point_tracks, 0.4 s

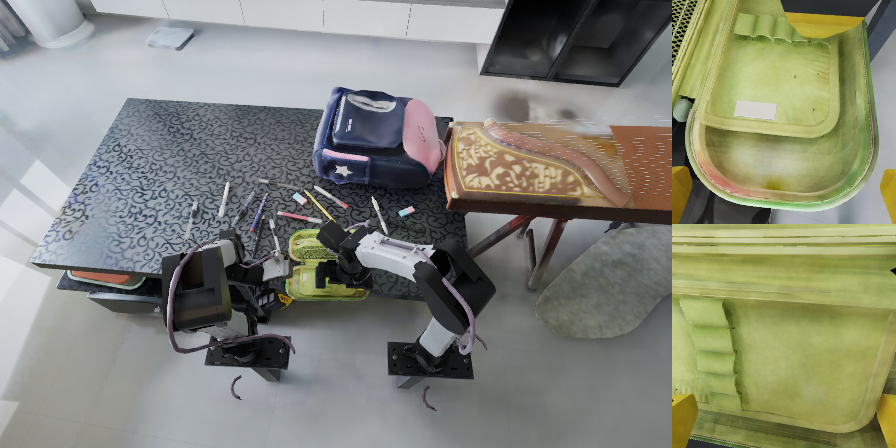R 13 167 956, -17 52 84, 99 7 16, 94. L -133 161 962, 76 29 58, 8 84 -54, 93. Camera 936, -1 -52 -86
0: (349.7, 266.7, 0.856)
1: (320.1, 284.2, 0.948)
2: (361.2, 286.1, 0.965)
10: (247.9, 273.3, 0.893)
11: (287.7, 302.4, 0.931)
12: (287.4, 264.0, 0.992)

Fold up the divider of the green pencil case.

0: (349.8, 266.6, 0.856)
1: (320.2, 284.2, 0.948)
2: (361.3, 286.0, 0.965)
10: (250.1, 273.3, 0.892)
11: (289.9, 302.3, 0.932)
12: (289.3, 263.6, 0.992)
